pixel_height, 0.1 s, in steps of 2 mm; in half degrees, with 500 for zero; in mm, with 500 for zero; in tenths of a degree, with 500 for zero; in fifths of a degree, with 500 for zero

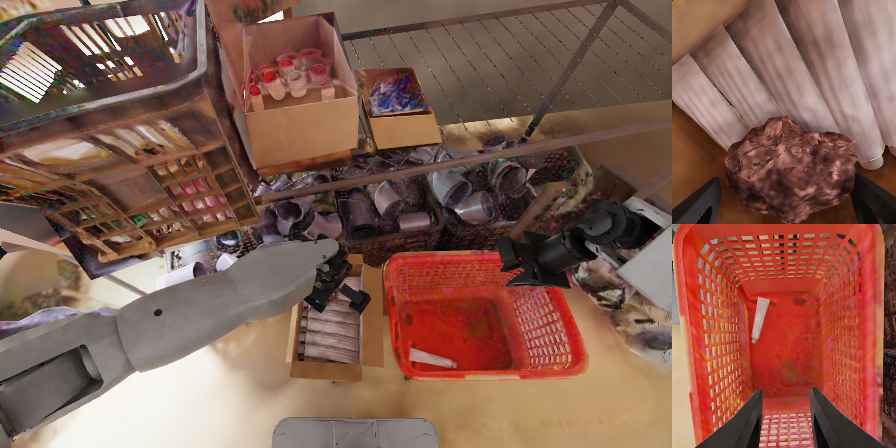R 348 621 256, -35 94 0, 1 0 100, 29. L -25 744 278, -5 99 10, -58 6 -81, 78. Base. Head 0 58. Camera 1422, 0 85 52, 100 0 0

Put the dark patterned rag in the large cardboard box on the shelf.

R510276401500500500499 L324289334500500500501 B500500500
